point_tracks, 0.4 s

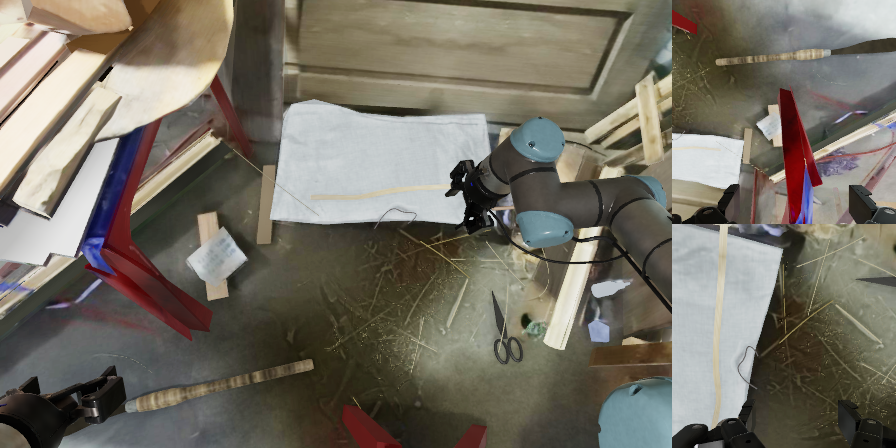R 249 -27 1104, -22 34 91, 22 93 -30, 71. L -317 189 646, -6 -12 99, -99 13 -5, 88. Camera 1311, 0 -39 -92
0: (483.1, 187.5, 0.994)
1: (449.5, 191.0, 1.117)
2: (461.9, 231.1, 1.091)
10: (24.4, 428.9, 0.527)
11: (30.5, 385.4, 0.643)
12: (120.1, 372.9, 0.648)

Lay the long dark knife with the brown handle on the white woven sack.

0: (483.2, 187.4, 0.994)
1: (449.5, 191.0, 1.117)
2: (461.9, 231.0, 1.091)
10: (20.3, 434.8, 0.526)
11: (26.9, 391.0, 0.642)
12: (116.6, 377.3, 0.647)
